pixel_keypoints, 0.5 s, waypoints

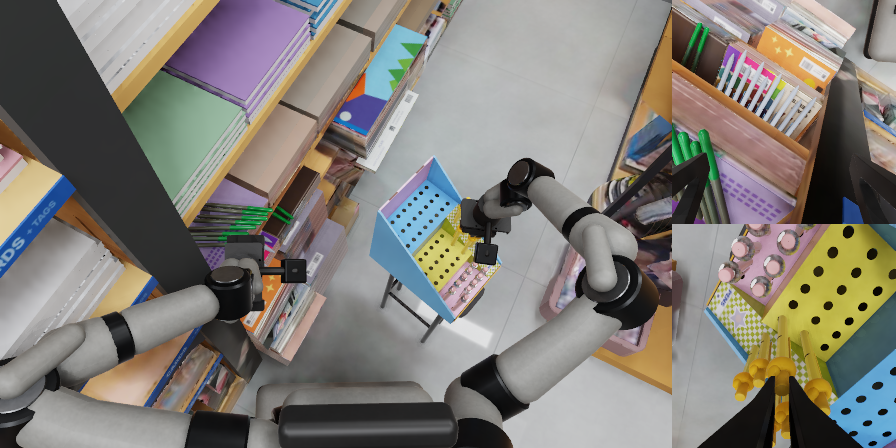R 308 19 1184, -2 42 91, -99 -13 4, 8. L -164 96 1015, -4 14 99, 2 99 -14, 89. Camera 1259, 1 -42 -91

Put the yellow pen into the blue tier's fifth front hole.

R660437404647482413638479413
